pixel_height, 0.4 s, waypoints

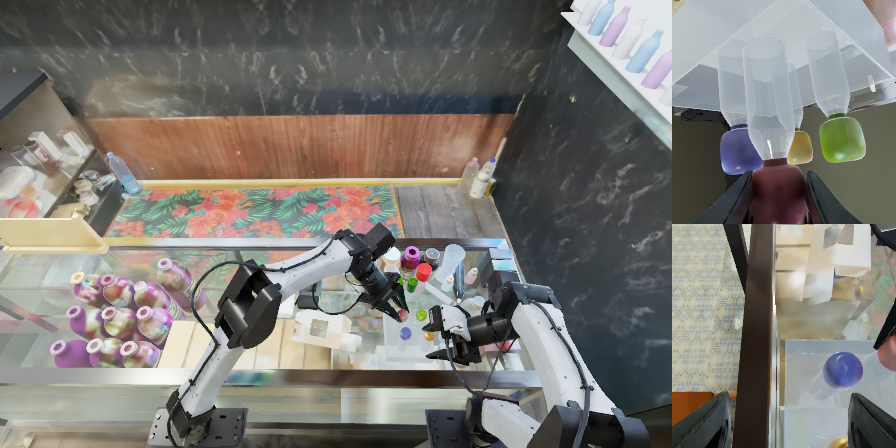R 196 716 249, -76 65 2, 2 0 100, 56. L 146 755 331, 62 62 -49, 68 -11 73, 27. Camera 859, -1 78 63, 100 1 0

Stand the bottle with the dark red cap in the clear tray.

R430342144500500500499 L399318078502501500473
